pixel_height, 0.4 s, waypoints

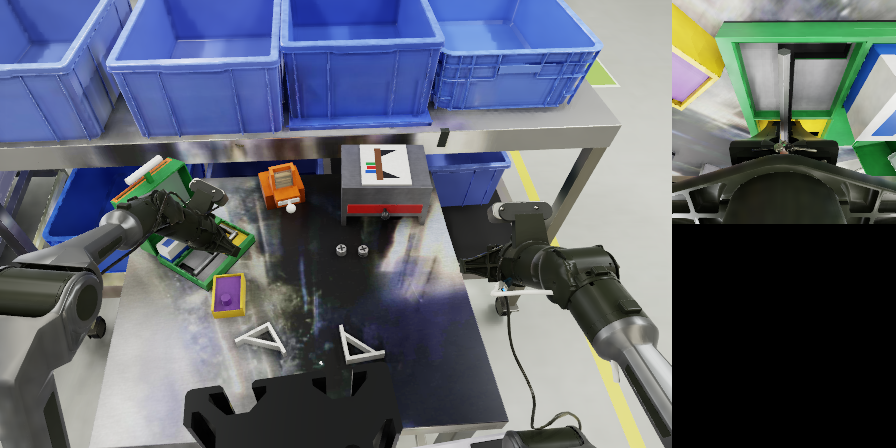R 260 576 424, -4 76 65, -100 0 -5, 20. L -229 704 565, 26 86 43, -85 0 53, 8. Camera 739, 0 76 66, 100 0 0

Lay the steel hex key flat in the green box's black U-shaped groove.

R498260163500500500501 L221242032500500500492
